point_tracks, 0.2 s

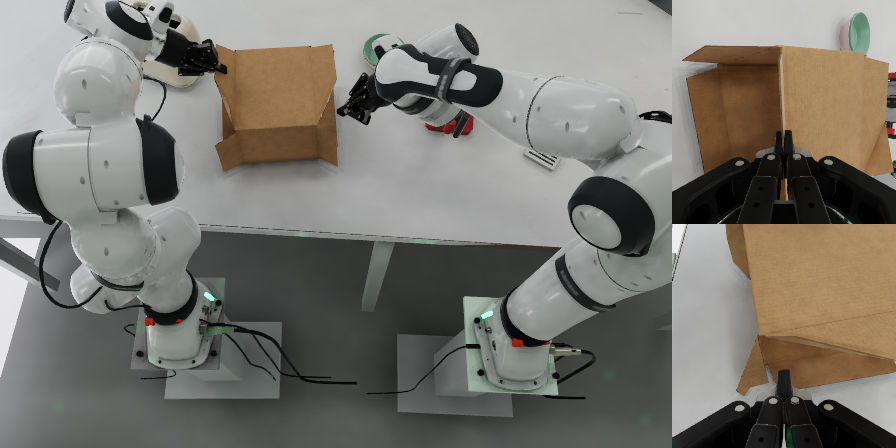R 16 -258 1166, -65 23 72, 10 -92 38, 0. L -272 -366 1207, 66 12 74, 74 -28 -61, 4. Camera 1129, 1 -41 -91
0: (380.7, 89.8, 1.079)
1: (342.8, 115.2, 1.162)
2: (343.6, 107.9, 1.170)
10: (176.5, 50.6, 1.117)
11: (224.5, 67.3, 1.199)
12: (218.5, 71.9, 1.214)

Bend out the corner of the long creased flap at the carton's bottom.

0: (373.5, 83.0, 1.071)
1: (336.4, 110.3, 1.154)
2: (337.3, 103.0, 1.162)
10: (176.5, 50.5, 1.117)
11: (224.1, 67.6, 1.200)
12: (218.9, 71.6, 1.213)
